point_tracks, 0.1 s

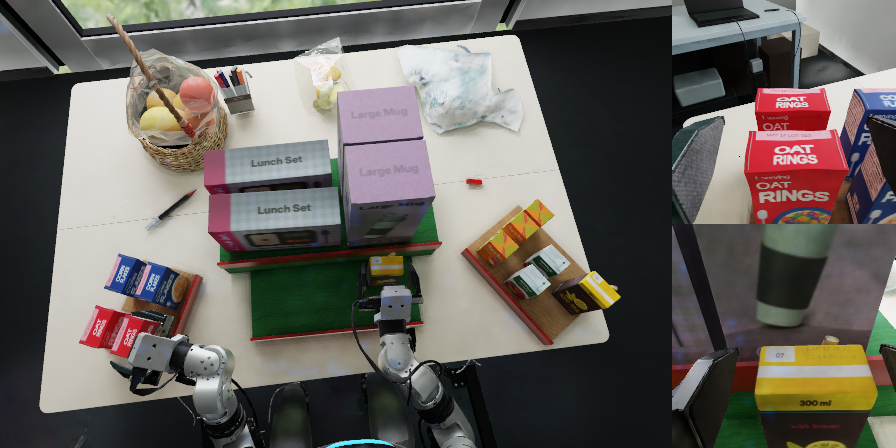R 96 81 793, -4 -90 44, 100 -5 0, 81. L -364 200 729, -95 -21 23, 27 -91 30, 81. Camera 926, -1 -31 -95
0: (392.8, 330.8, 0.740)
1: (359.9, 268.0, 0.793)
2: (413.0, 265.5, 0.792)
10: (187.1, 358.2, 0.702)
11: (139.0, 310.5, 0.744)
12: (114.5, 368.6, 0.714)

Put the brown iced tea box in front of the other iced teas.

0: (390.8, 328.7, 0.772)
1: (359.1, 268.4, 0.825)
2: (410.8, 266.0, 0.824)
10: (187.1, 358.2, 0.702)
11: (139.1, 310.5, 0.744)
12: (114.5, 368.6, 0.714)
